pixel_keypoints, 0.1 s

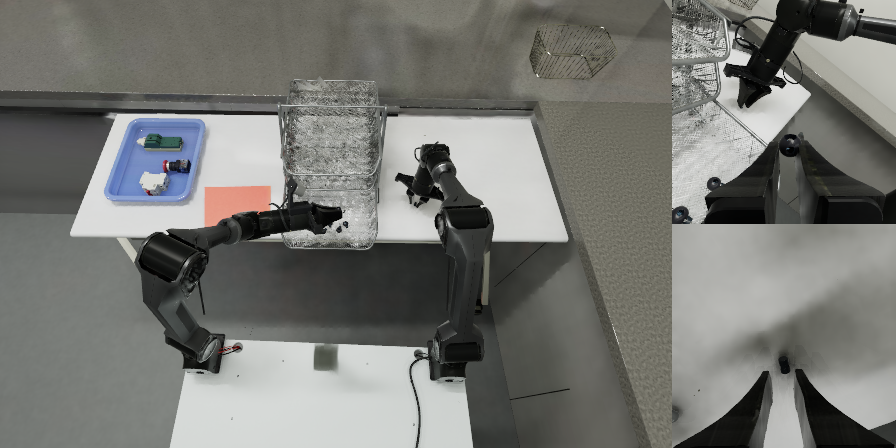R 242 -68 1122, -3 49 87, 86 46 -23, 16. L 1 -27 925, 94 -14 31, 34 39 -86, 14. Camera 978, 0 -48 -88

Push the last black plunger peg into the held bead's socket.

R591429499576457502589466500 L454493500502486507499482494
